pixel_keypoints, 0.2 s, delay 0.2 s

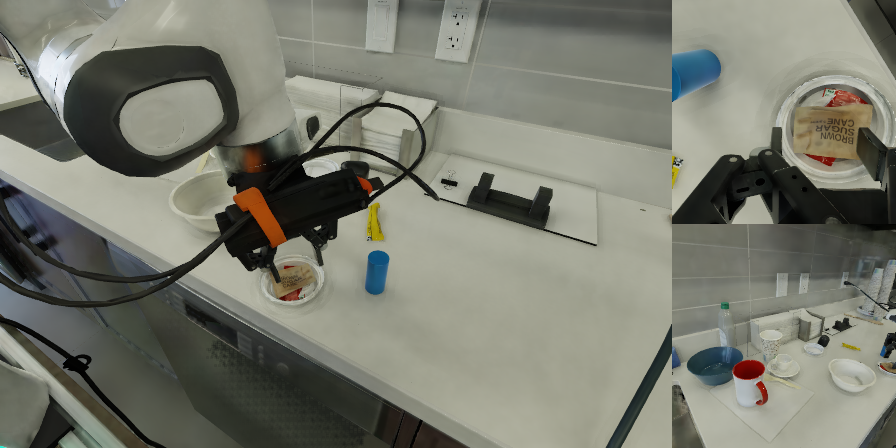R -54 60 477, 14 73 67, -92 35 -19, 56. Camera 383, 1 -78 -63

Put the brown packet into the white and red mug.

R444480522488561515440590518
